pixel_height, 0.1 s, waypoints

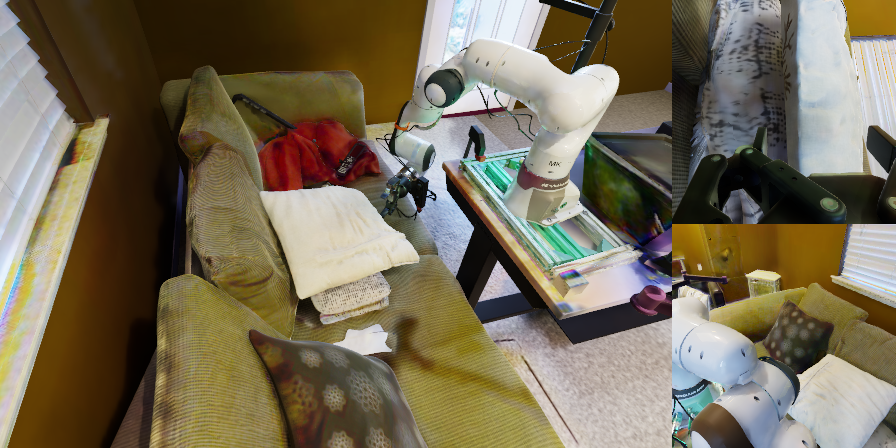R 172 912 1006, -57 4 -82, -5 -100 -1, 88. Camera 1065, 0 70 71, 100 0 0

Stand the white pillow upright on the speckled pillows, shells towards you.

R379217154503500496500
